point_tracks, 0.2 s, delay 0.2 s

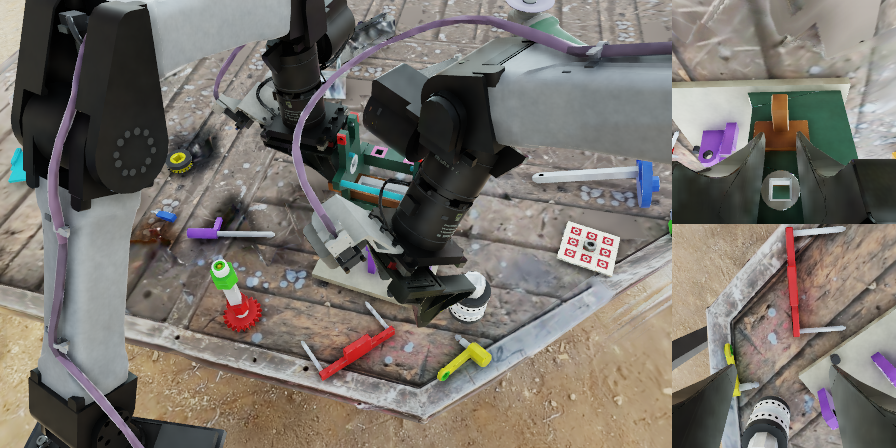R 73 78 520, -39 78 49, -46 -62 63, 70. L -1 -74 669, 9 62 78, 39 -74 55, 23. Camera 558, -8 -62 -78
0: (458.1, 207.6, 0.461)
1: (426.1, 325.8, 0.492)
2: (380.9, 267.2, 0.548)
10: (326.2, 101.8, 0.576)
11: (341.3, 161.6, 0.681)
12: (329.2, 182.4, 0.657)

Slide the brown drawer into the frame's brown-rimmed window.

0: (487.8, 184.8, 0.419)
1: (481.9, 304.1, 0.477)
2: (441.4, 233.8, 0.540)
10: (323.4, 97.5, 0.571)
11: (338.6, 157.4, 0.677)
12: (326.5, 178.3, 0.654)
